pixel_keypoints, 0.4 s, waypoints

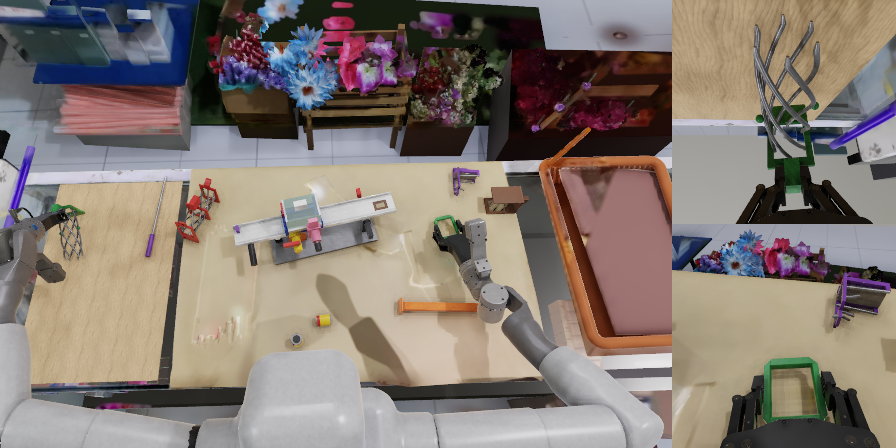R 295 8 1180, -21 -67 72, 97 -23 7, 53. L -694 -26 1114, -18 -29 94, -96 24 -11, 14. Camera 1125, -1 -40 -92

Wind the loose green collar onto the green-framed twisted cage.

R628548493602499491613495488 L202506500220486501228483499
